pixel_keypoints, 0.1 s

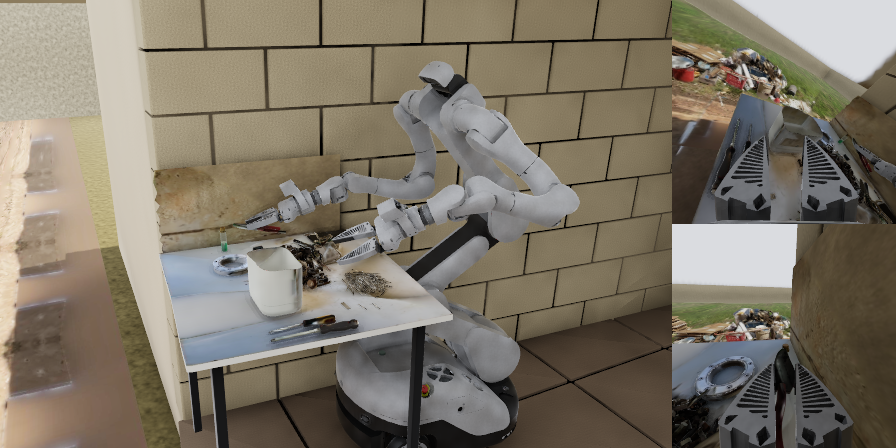R -307 0 2126, -92 38 -8, -23 -36 91, 36. L 12 72 1621, -90 38 21, -16 -73 66, 66. Camera 827, 0 -94 -34

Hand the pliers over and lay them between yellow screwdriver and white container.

R455470493424488494423486479 L550511510508505513510548518
